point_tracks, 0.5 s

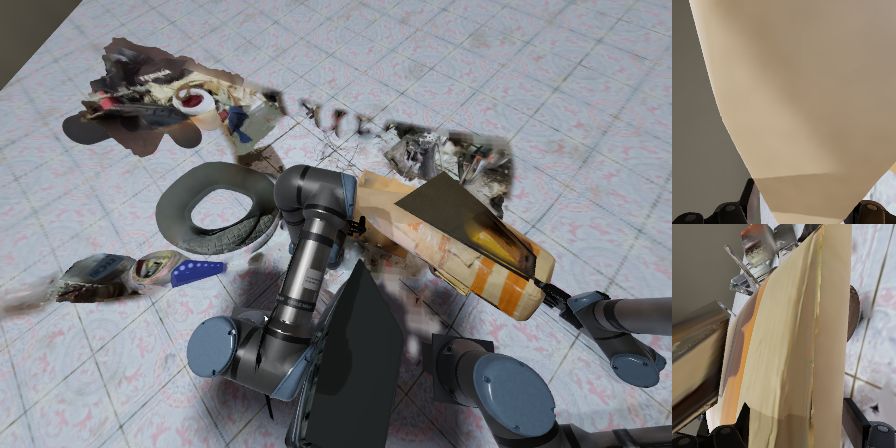R 683 203 834, -56 -58 60, 41 44 80, 68. L 77 -131 1018, 33 -78 52, 0 55 83, 62. Camera 1017, -7 -38 -92
0: (569.0, 308.5, 0.762)
1: (533.2, 278.5, 0.798)
2: (526.9, 284.5, 0.869)
10: (345.1, 214.9, 0.956)
11: (353.2, 199.7, 1.053)
12: (354.5, 187.1, 0.984)

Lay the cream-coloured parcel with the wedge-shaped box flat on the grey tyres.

0: (568.6, 308.4, 0.763)
1: (531.3, 279.9, 0.815)
2: (527.9, 283.1, 0.853)
10: (345.4, 214.4, 0.954)
11: (354.0, 195.6, 1.031)
12: (354.5, 190.3, 1.002)
